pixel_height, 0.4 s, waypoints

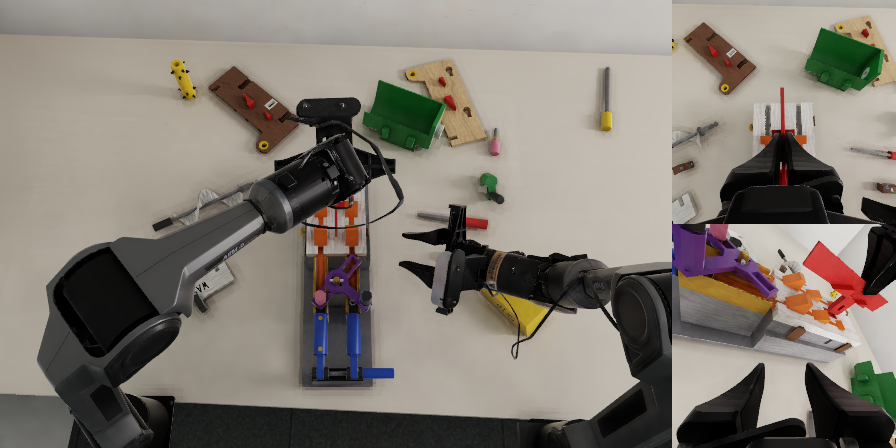R 108 765 268, -79 47 39, 10 -52 85, 38. L -6 685 376, -1 86 50, 100 1 1, 4. Camera 840, -1 93 38, 100 1 0

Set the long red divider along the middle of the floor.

R409251075500500499501 L336166153500500500496
